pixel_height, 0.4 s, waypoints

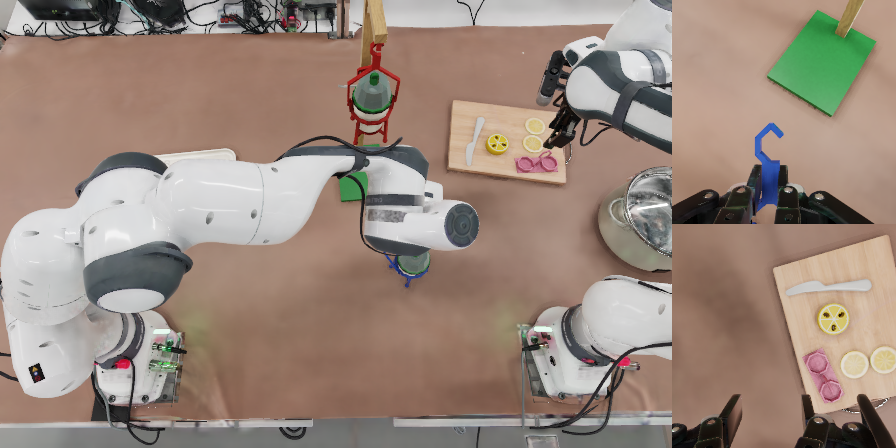R 481 778 509, -1 100 0, 39 0 92, 50. L 115 904 342, -24 90 36, 79 -4 61, 14. Camera 1045, -1 93 36, 100 1 0

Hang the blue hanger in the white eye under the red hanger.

R553135267500500500499 L404220160523537517486
